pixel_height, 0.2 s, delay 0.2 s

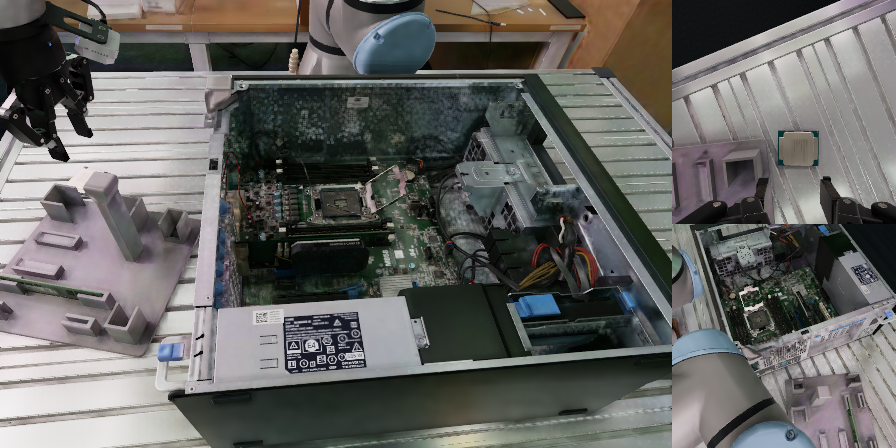R -331 411 468, 0 100 0, 28 0 96, 46. Camera 505, 5 77 64, 100 -7 0

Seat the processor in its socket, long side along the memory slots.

R066141078500500500499
